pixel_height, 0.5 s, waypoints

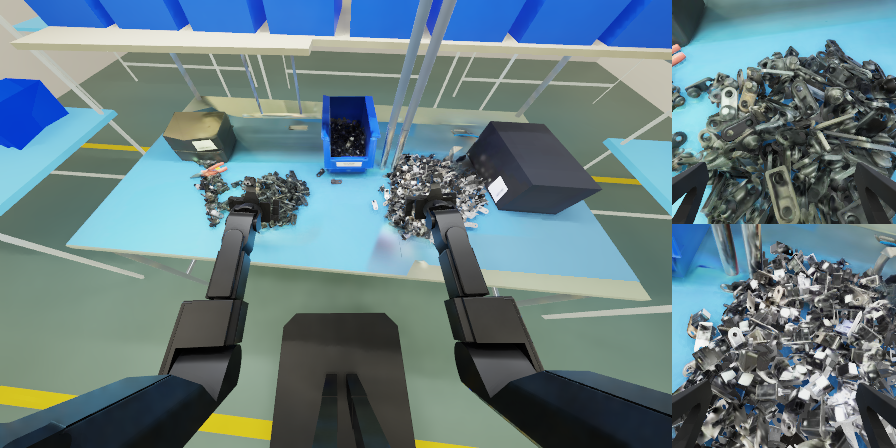R 299 511 392, 10 53 84, 99 -17 -1, 100. L -258 520 383, -10 56 82, 99 16 2, 99. Base. Camera 619, 0 87 50, 100 0 0

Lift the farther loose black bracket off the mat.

R424199107500500500500 L260202098500500500500 B525494505
